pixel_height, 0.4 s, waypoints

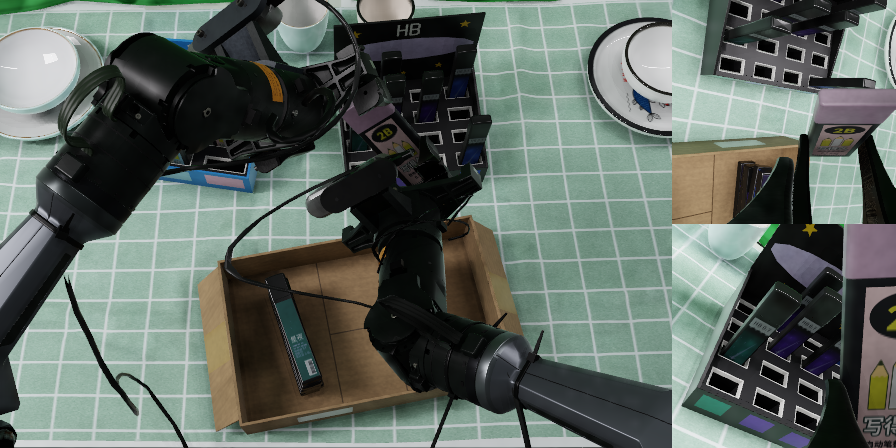R 65 669 355, 5 40 92, 79 -57 21, 45. L -3 574 353, 49 78 38, 79 -59 20, 81. Camera 851, -1 92 39, 100 1 0

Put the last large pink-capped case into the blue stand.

R407158187502500499455 L339115277500500500501
